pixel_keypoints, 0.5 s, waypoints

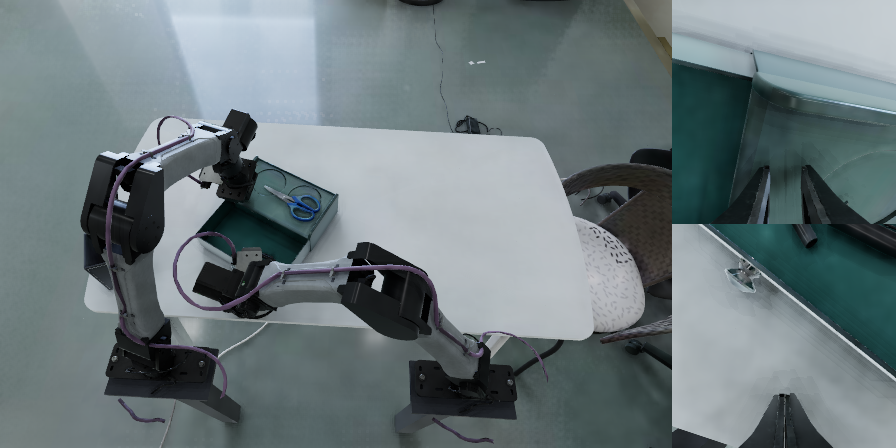R -200 154 925, -24 11 96, 97 -1 25, 0. L -219 -72 1008, 4 35 93, 24 -91 33, 16. Camera 918, 2 -51 -86

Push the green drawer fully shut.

R429570511420565510429564510 L399426515414452512410468515
